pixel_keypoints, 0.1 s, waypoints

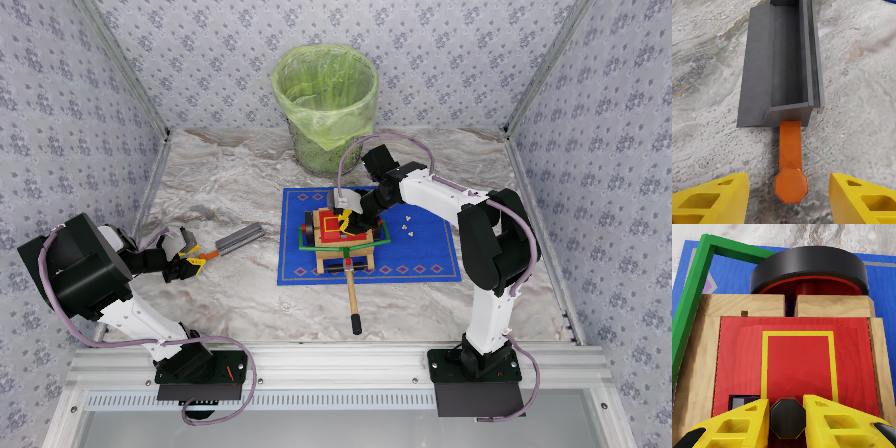R 20 -3 877, -64 42 64, -9 -87 48, 17. L -360 82 898, 66 -4 75, 51 76 -41, 39. Camera 853, -1 -50 -87

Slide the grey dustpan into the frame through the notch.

R543466500509503505508492496 L315554506368562502359532507
